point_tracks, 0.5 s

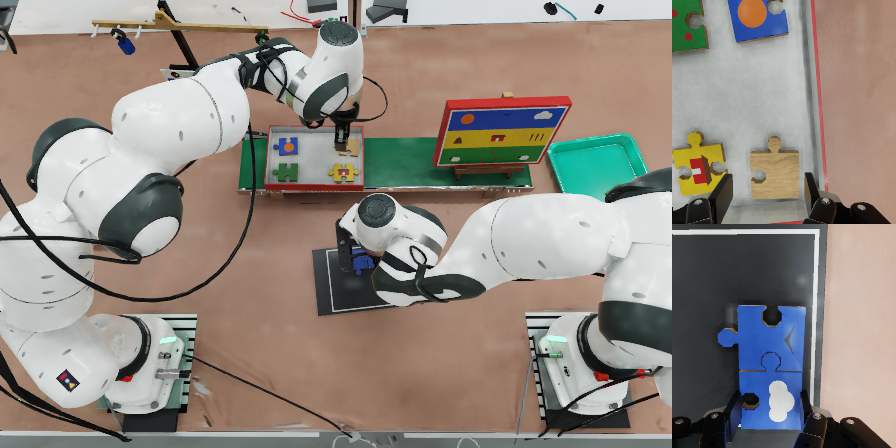R 111 87 1053, 9 32 94, -10 -94 33, 51. L 21 -224 1036, 3 33 94, 12 -94 32, 62. Camera 1042, -3 -32 -95
0: (378.4, 244.5, 0.939)
1: (380.0, 270.0, 1.041)
2: (376.4, 244.1, 1.064)
10: (343.2, 110.6, 0.923)
11: (345.7, 124.5, 1.049)
12: (342.2, 151.9, 1.023)

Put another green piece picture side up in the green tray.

0: (376.9, 243.8, 0.940)
1: (377.6, 261.9, 1.048)
2: (376.0, 250.8, 1.058)
10: (343.1, 110.6, 0.923)
11: (345.7, 124.6, 1.049)
12: (342.2, 151.8, 1.023)
